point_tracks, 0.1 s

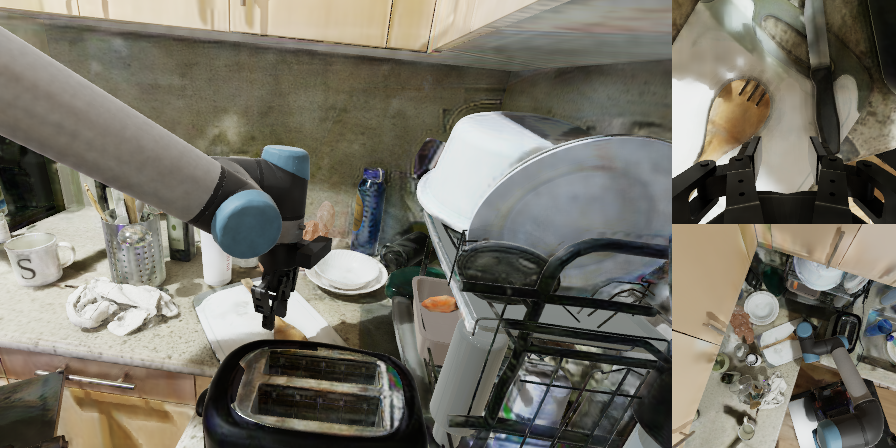R -113 167 634, -12 94 31, -34 25 -91, 38. Camera 519, 10 -92 -39
0: (279.7, 254.6, 0.598)
1: (282.6, 306.8, 0.660)
2: (266.8, 322.0, 0.608)

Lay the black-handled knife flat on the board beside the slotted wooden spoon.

0: (277.7, 278.1, 0.559)
1: (277.6, 331.9, 0.620)
2: (266.6, 351.5, 0.564)
